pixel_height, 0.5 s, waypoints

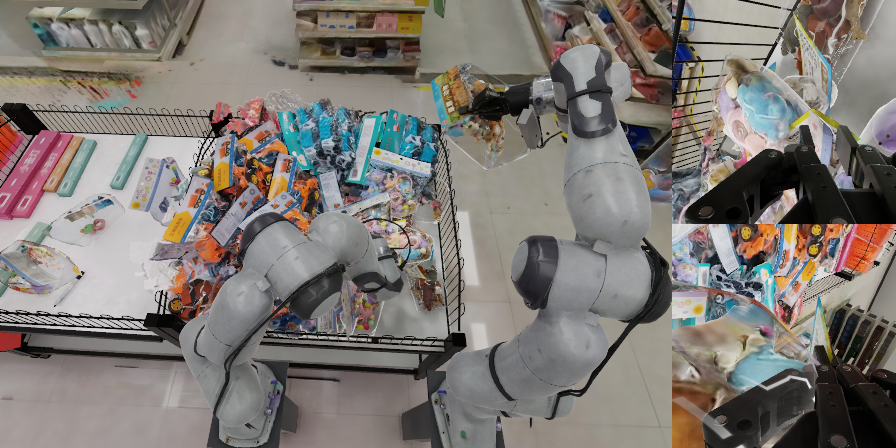R 338 694 762, -79 53 31, -59 -79 -14, 0. L 188 1171 536, 59 72 36, -59 69 -41, 24. Camera 1343, -1 86 51, 100 1 0

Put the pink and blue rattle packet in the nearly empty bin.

R464111649500500500499 L394263160501501501500
